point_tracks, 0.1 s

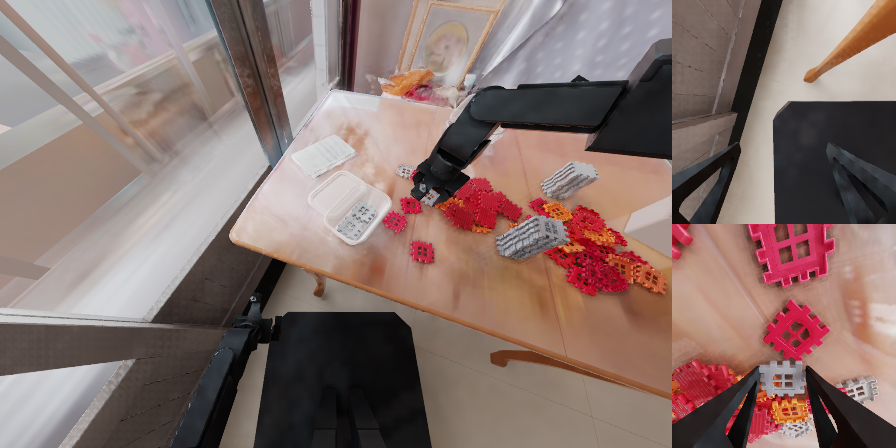R 246 -74 508, 0 50 86, -65 -66 38, 52. L -242 332 635, 0 22 97, 100 1 0, 99. Base. Camera 422, 0 -50 -86
0: (450.4, 161.5, 0.404)
1: (438.4, 204.8, 0.494)
2: (416.2, 188.7, 0.522)
10: (248.3, 334.7, 0.518)
11: (282.1, 322.4, 0.635)
12: (246.9, 322.0, 0.636)
base: (0.000, 0.000, 0.000)

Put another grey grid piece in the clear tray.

0: (452.0, 160.0, 0.399)
1: (439.1, 203.1, 0.490)
2: (418.4, 188.8, 0.515)
